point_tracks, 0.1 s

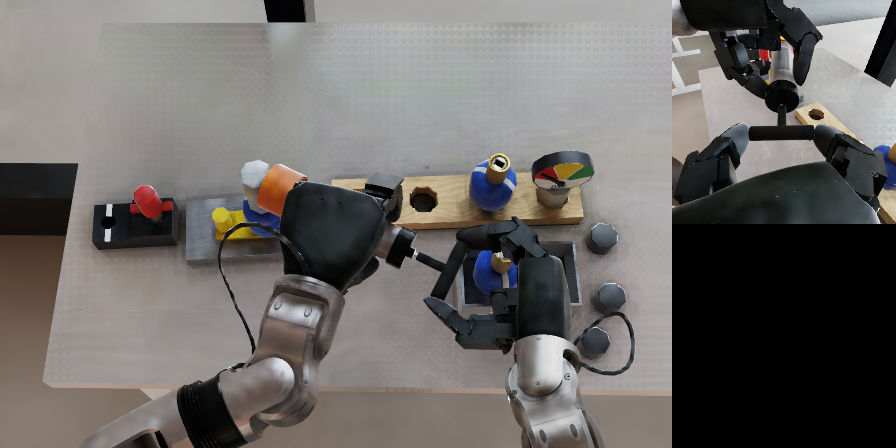R 108 43 789, -83 -27 49, 46 -83 32, 57, tips -15 48 130, -16 116 128, -47 42 59. L 39 12 796, 37 6 93, 40 -91 -10, 34, tips 8 63 125, 9 104 132, 45 42 56. Camera 865, -3 -39 -92
0: (577.0, 311.1, 0.730)
1: (434.4, 306.2, 0.776)
2: (468.7, 235.6, 0.801)
3: (-0.015, 0.048, 0.130)
4: (-0.016, 0.116, 0.128)
5: (-0.047, 0.042, 0.059)
10: (330.1, 228.9, 0.684)
11: (389.6, 210.1, 0.793)
12: (366.6, 262.3, 0.798)
13: (0.008, 0.063, 0.125)
14: (0.009, 0.104, 0.132)
15: (0.045, 0.042, 0.056)

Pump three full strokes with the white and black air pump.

0: (569.7, 307.8, 0.729)
1: (430.5, 295.7, 0.776)
2: (457.7, 238.7, 0.796)
10: (330.3, 229.3, 0.684)
11: (385.7, 219.6, 0.794)
12: (370.7, 253.5, 0.797)
13: (0.007, 0.063, 0.125)
14: (0.009, 0.105, 0.132)
